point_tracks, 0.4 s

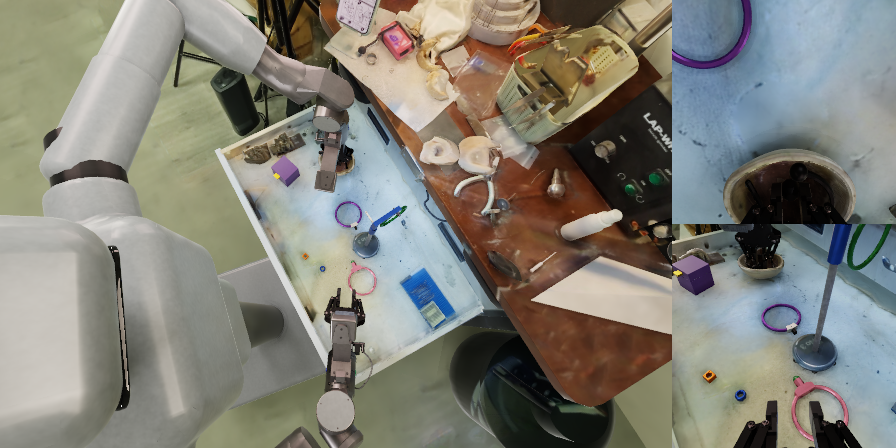R 24 164 799, 8 -71 70, 100 9 -3, 26. L 1 -176 965, 0 25 97, -98 -17 5, 14. Camera 924, 0 -25 -97
0: (342.8, 344.2, 0.715)
1: (336.4, 293.9, 0.799)
2: (356.2, 295.7, 0.798)
10: (336.1, 140.3, 0.849)
11: (330.4, 160.1, 0.966)
12: (342.2, 162.1, 0.964)

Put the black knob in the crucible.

0: (342.9, 344.1, 0.715)
1: (336.5, 293.8, 0.799)
2: (356.2, 295.6, 0.798)
10: (336.1, 140.2, 0.851)
11: (328.0, 159.6, 0.969)
12: (344.4, 162.3, 0.966)
